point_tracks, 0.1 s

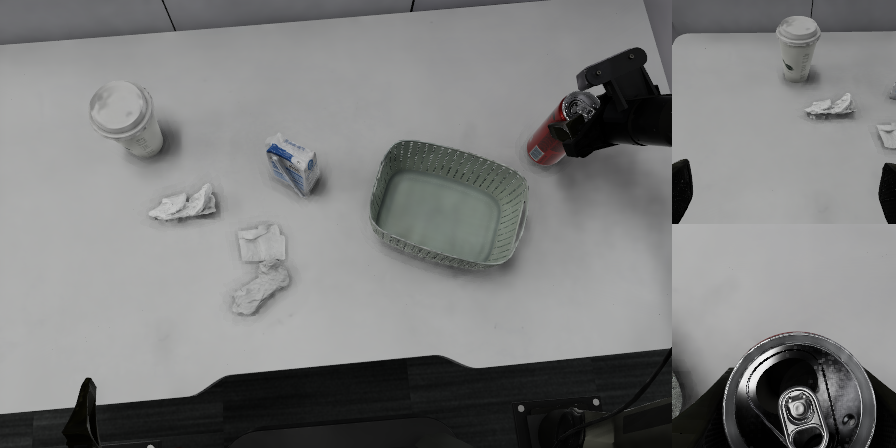R 330 -146 798, -31 -20 93, 82 -55 16, 55. L -306 174 585, -4 -70 71, 100 -5 1, 100. Camera 859, 0 -26 -96
0: (643.9, 120.9, 0.686)
1: (553.2, 132.6, 0.792)
2: (594.1, 104.3, 0.804)
10: (-9.9, 521.3, 0.500)
11: (94.4, 392.0, 0.586)
12: (-23.8, 398.6, 0.585)

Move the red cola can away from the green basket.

0: (642.3, 124.2, 0.692)
1: (563.5, 128.1, 0.801)
2: (582.4, 115.3, 0.807)
